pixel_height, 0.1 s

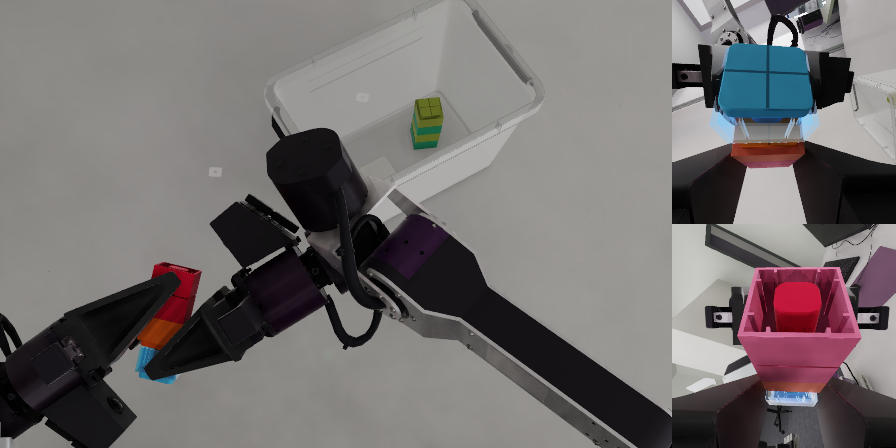R -135 607 146, -85 23 -47, 0 90 44, 31. L -130 582 202, 81 -24 53, 0 91 42, 31. Camera 946, 0 92 40, 100 0 0

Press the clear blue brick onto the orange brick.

R161364338499499499469 L170284365500500500469
